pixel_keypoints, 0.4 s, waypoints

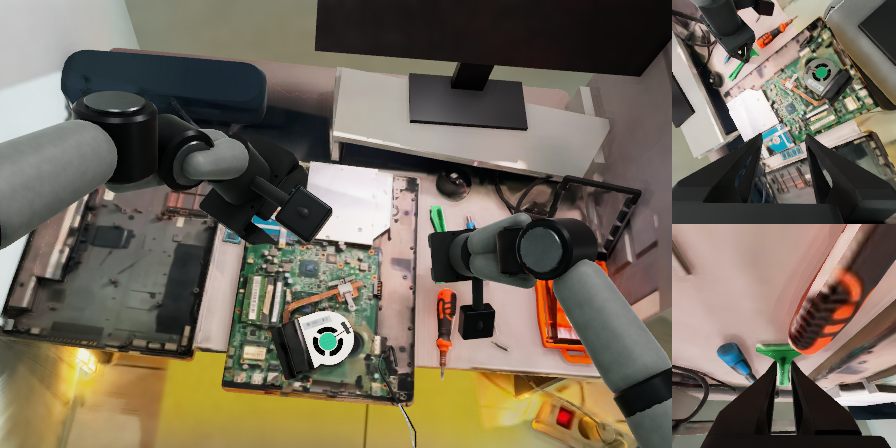R 165 47 854, -12 8 99, -99 7 -13, 17. L -62 -6 688, 36 44 83, -59 79 -17, 53. Camera 783, 7 -44 -89

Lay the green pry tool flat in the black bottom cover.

R644516405620522417605524420 L382371506419490504458431492
